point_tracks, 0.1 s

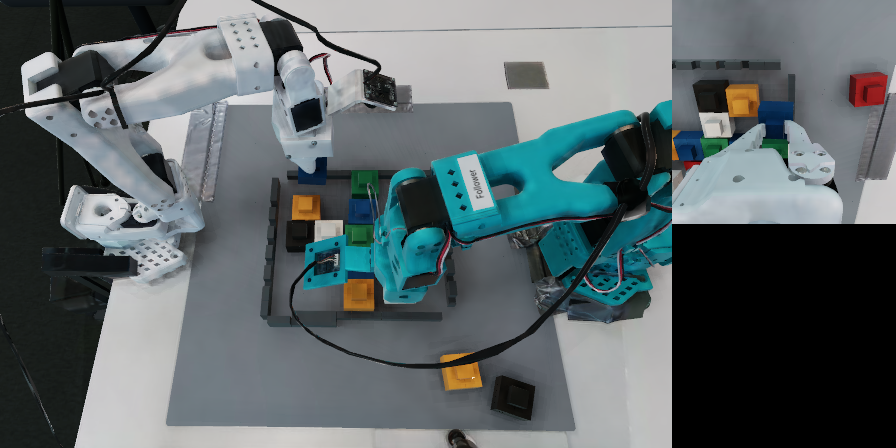R -28 -80 475, 8 41 91, 1 -91 41, 15. L 59 47 424, 4 40 91, -3 92 -40, 15. Camera 463, -2 -42 -91
0: (292.0, 71.9, 0.366)
1: (310.2, 164.9, 0.468)
2: (311.3, 138.2, 0.482)
10: (410.6, 221.9, 0.314)
11: (396.6, 288.8, 0.417)
12: (395.5, 254.9, 0.431)

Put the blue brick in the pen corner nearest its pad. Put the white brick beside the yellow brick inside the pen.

0: (292.2, 72.1, 0.367)
1: (310.6, 159.2, 0.472)
2: (311.2, 143.9, 0.480)
10: (410.6, 222.4, 0.313)
11: (396.3, 282.0, 0.419)
12: (395.7, 262.4, 0.427)
